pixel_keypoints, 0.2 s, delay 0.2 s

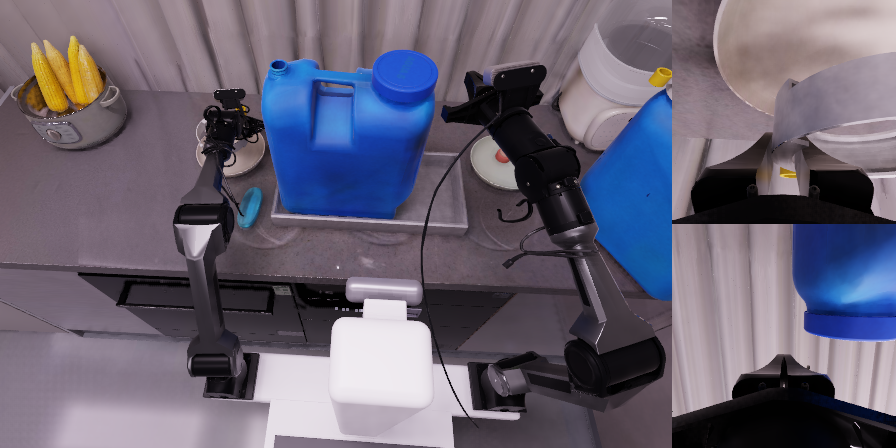R 231 -244 650, -25 -78 58, -97 22 -13, 0. L -258 -265 1064, -6 -19 98, -100 8 -4, 16. Camera 857, -1 -52 -85

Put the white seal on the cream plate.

R671352500640285500629288500 L403365532408369529414368528
